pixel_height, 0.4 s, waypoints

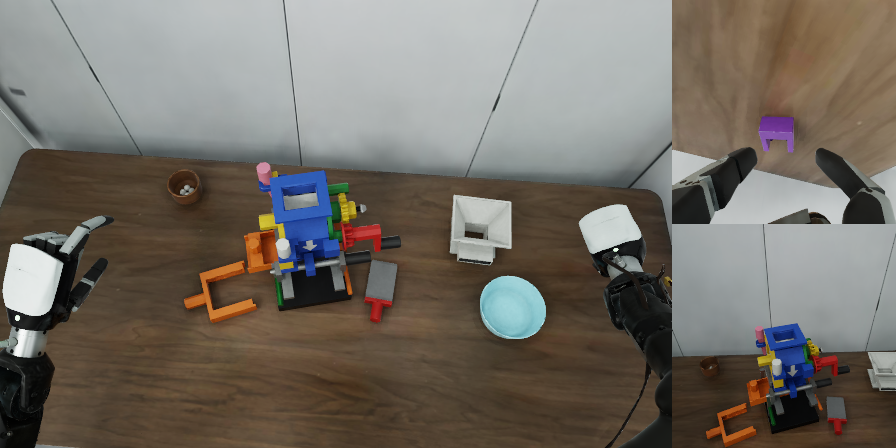R 499 948 404, 51 86 8, -30 9 95, 44, tips -7 124 182, -7 187 178, -16 123 108, -30 128 112, -51 130 118. L -350 758 334, 52 59 62, 31 -80 51, 68, tips 53 117 170, 49 205 164, 39 129 100, 54 131 101, 76 130 103. Camera 1005, 0 90 44, 100 0 0

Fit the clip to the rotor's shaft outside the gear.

R606263015500501494508i500500500m500500500 L106246247500500500505i500500500
